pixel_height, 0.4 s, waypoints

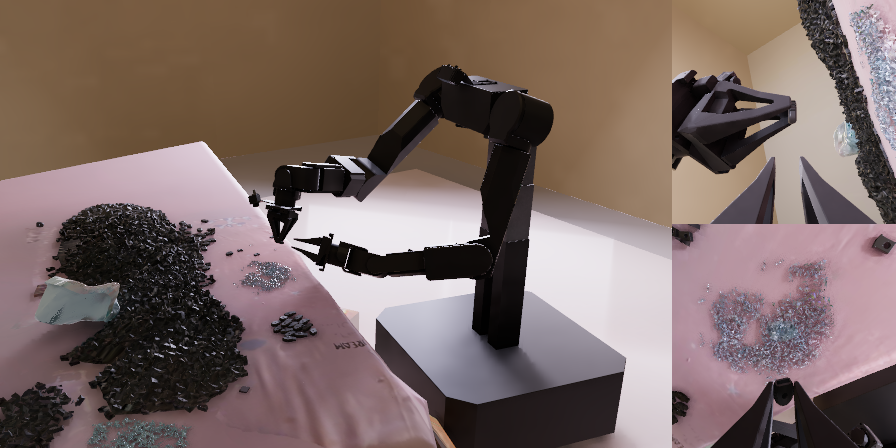R -153 696 1796, -16 96 -21, 35 25 90, 16. L -105 702 1765, -96 -25 10, -27 87 -42, 19. Camera 791, 0 34 94, 100 0 0

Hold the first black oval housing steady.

R281237101496510498484 L297244089500500500500
